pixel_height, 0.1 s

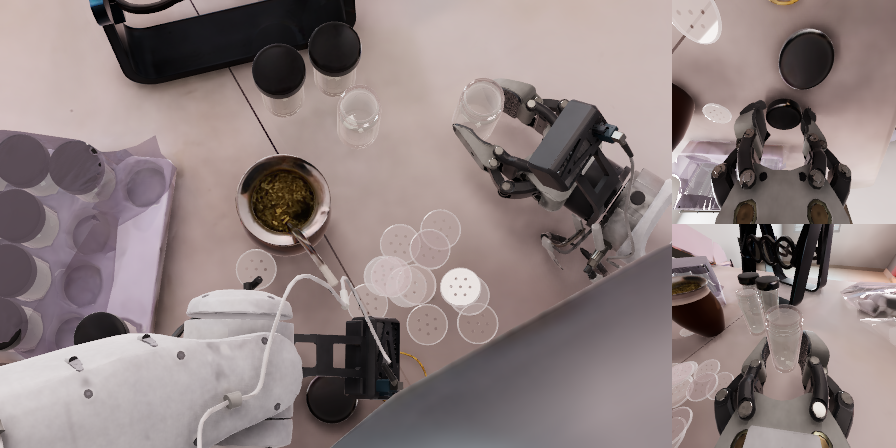R 127 919 248, -81 9 58, 58 0 81, 42. L -69 961 10, 0 100 0, 0 0 -100, 46. Camera 978, 0 99 15, 100 0 0

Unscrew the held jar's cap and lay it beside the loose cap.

R474107066501500502484 L261377014500500500518
